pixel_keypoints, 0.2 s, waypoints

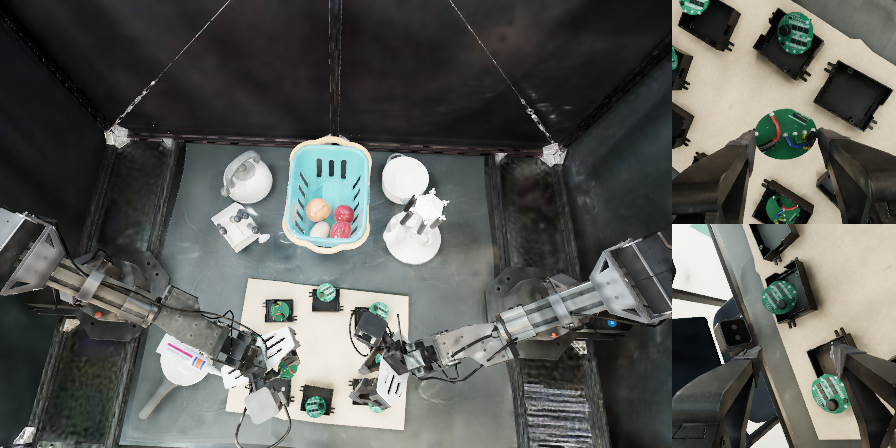R 44 310 790, -66 48 58, 36 -47 81, 50. L -99 280 794, 41 49 77, -84 54 9, 43. Camera 959, 1 -34 -94

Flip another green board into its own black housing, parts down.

R560722474514763500529724488 L420713496433737504455717514
